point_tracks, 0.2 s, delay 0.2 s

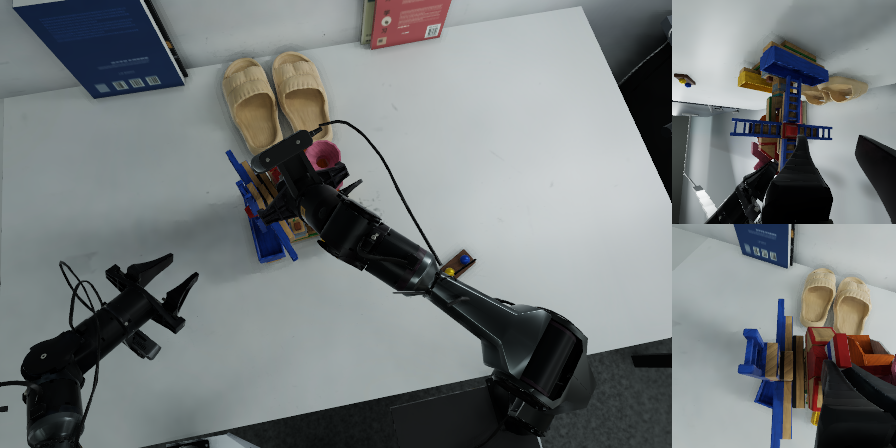R -74 -70 720, -39 -36 85, 84 -53 16, 8. L -253 77 748, 51 -52 69, -81 -57 16, 47. Camera 930, 0 -29 -96
0: (315.5, 203.7, 0.618)
1: (281.0, 183.3, 0.717)
2: (296.3, 174.2, 0.722)
10: (117.8, 320.9, 0.665)
11: (163.9, 259.3, 0.753)
12: (194.9, 283.5, 0.742)

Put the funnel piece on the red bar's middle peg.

0: (304.8, 209.1, 0.615)
1: (280.9, 182.2, 0.717)
2: (292.8, 177.2, 0.720)
10: (117.8, 320.9, 0.665)
11: (163.7, 259.2, 0.753)
12: (195.1, 283.7, 0.742)
